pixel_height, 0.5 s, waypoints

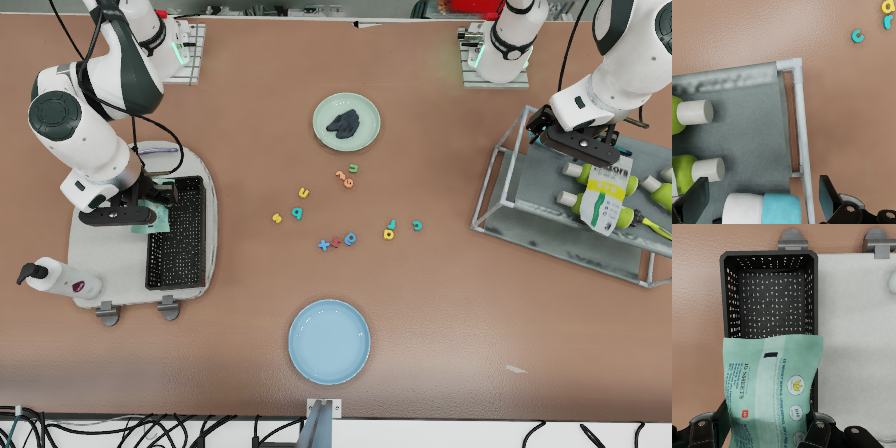R -392 824 324, -3 100 0, -100 -3 -6, 59. L 457 738 420, 5 100 5, -89 2 46, 89. Camera 1035, 1 95 33, 100 -1 0

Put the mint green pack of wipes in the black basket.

R167213140500496497460 L607175296505496500499
